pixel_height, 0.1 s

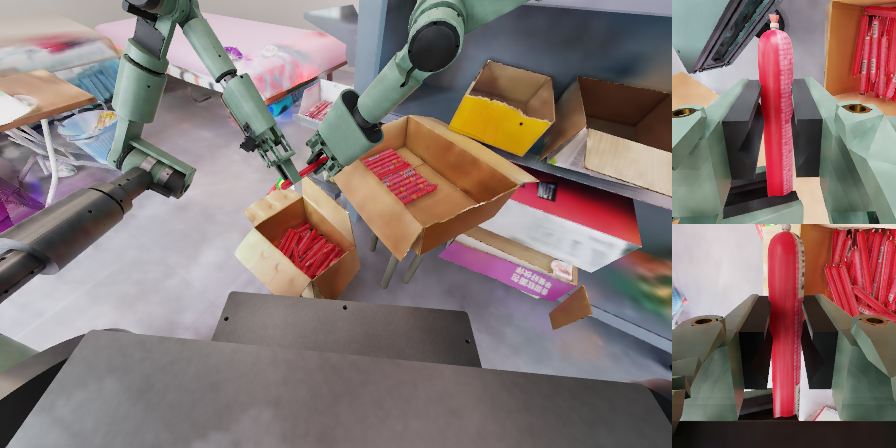R -46 336 439, -46 79 40, 58 61 -54, 14. L -100 333 394, 48 79 -39, -58 62 53, 14. Base. Head 5 52. Camera 876, 0 79 62, 100 0 0

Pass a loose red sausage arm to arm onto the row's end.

R317165540500500500486 L291177543500500500539 B500500500 E499499
